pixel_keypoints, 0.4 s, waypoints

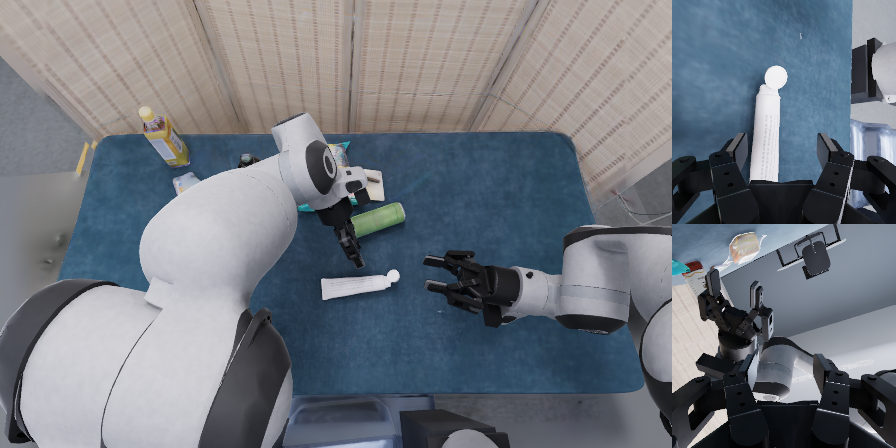R 189 96 706, -98 -19 1, -14 70 -70, 50. L 47 66 812, 40 77 49, 8 50 -86, 60. Camera 894, 0 -38 -92

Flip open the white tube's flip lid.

R656590500595553500597595500 L499482500523561495518529503
